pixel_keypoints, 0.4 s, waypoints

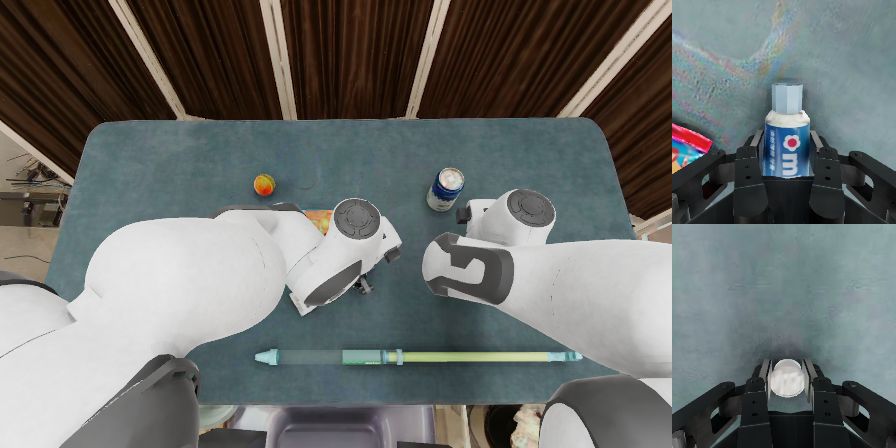R 288 98 858, 1 37 93, 100 0 -1, 27. L 35 113 857, 1 37 93, 48 81 -33, 38. Camera 859, -1 -38 -93

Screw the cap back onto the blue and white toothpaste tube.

R649535466625560470633560471 L516550481517579491513567476
